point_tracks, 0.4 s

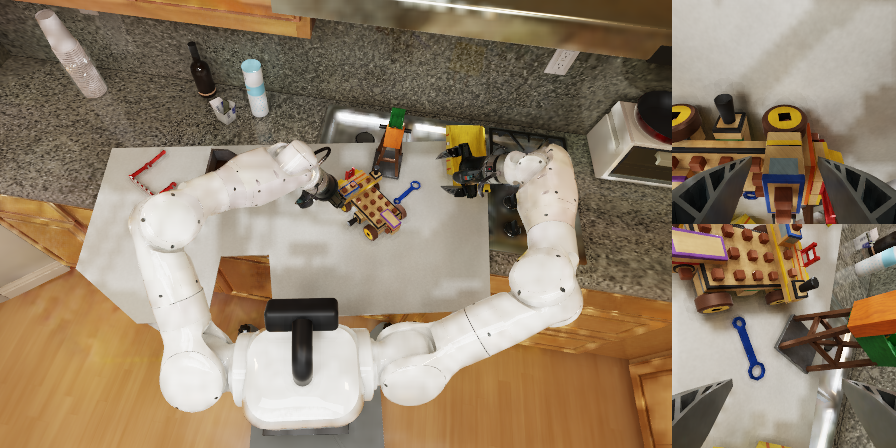R 308 -147 1095, -55 -6 83, -25 -94 -23, 82. L 5 -86 1144, 35 17 92, -62 -70 36, 49. Camera 1085, 2 -48 -88
0: (479.9, 170.0, 0.994)
1: (447.0, 189.7, 1.106)
2: (440.5, 155.0, 1.083)
10: (322.4, 184.7, 1.034)
11: (330.6, 187.7, 1.157)
12: (344.9, 203.1, 1.132)

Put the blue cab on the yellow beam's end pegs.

0: (480.0, 170.1, 0.995)
1: (447.0, 189.8, 1.106)
2: (440.5, 155.0, 1.083)
10: (325.8, 187.0, 1.055)
11: (333.5, 189.8, 1.178)
12: (347.6, 204.7, 1.153)
